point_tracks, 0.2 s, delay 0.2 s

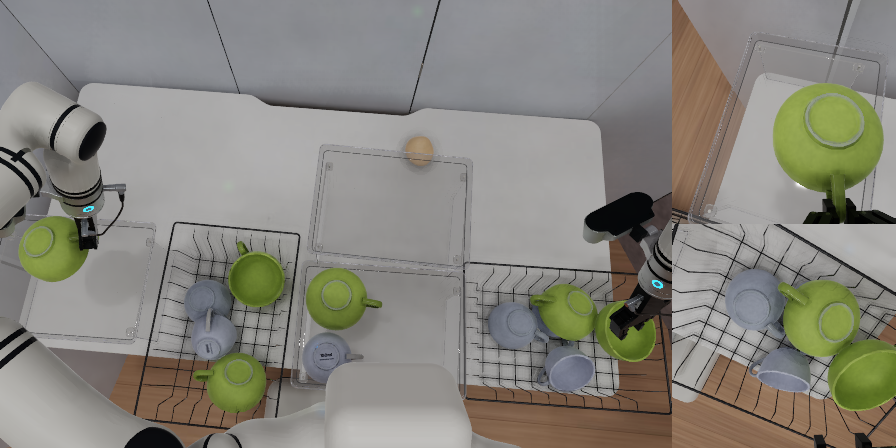R 458 161 787, 16 61 78, 89 -43 14, 27. L -397 19 820, -31 39 86, -20 -92 35, 11. Camera 1032, 0 -29 -96
0: (654.2, 287.5, 0.694)
1: (616.9, 333.8, 0.784)
2: (641.5, 320.0, 0.791)
10: (82.7, 204.5, 0.716)
11: (91.4, 227.2, 0.825)
12: (92.0, 244.7, 0.815)

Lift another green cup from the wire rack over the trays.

0: (650.3, 284.3, 0.707)
1: (617.0, 331.9, 0.795)
2: (639.2, 316.3, 0.803)
10: (55.4, 206.9, 0.720)
11: (62.4, 228.2, 0.826)
12: (61.7, 239.8, 0.820)
